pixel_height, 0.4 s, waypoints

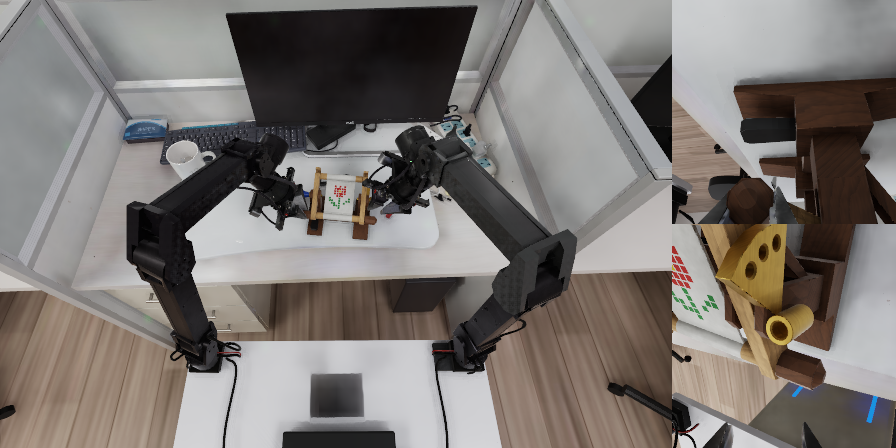R 88 694 435, -49 87 6, 87 50 -1, 35. L -88 749 460, 49 87 -5, 11 0 99, 19. Camera 833, -1 87 50, 100 1 0

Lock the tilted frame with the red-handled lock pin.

R390213131459559491501 L305213082500500500487
